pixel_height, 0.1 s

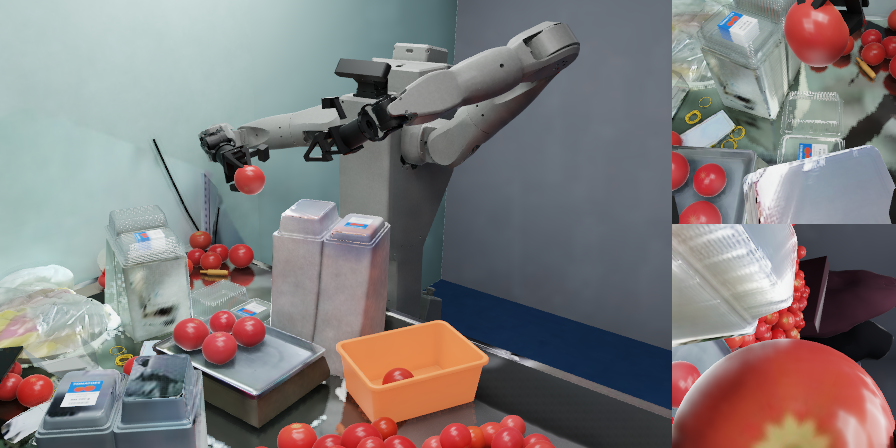R -228 490 1682, 55 28 -79, -4 -93 -36, 70. L -41 381 1530, -75 52 42, 52 7 85, 89. Base. Head 0 54. Camera 913, 0 34 94, 100 0 0

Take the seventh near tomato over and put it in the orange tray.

R252175440493496502489 L310148541502499502501
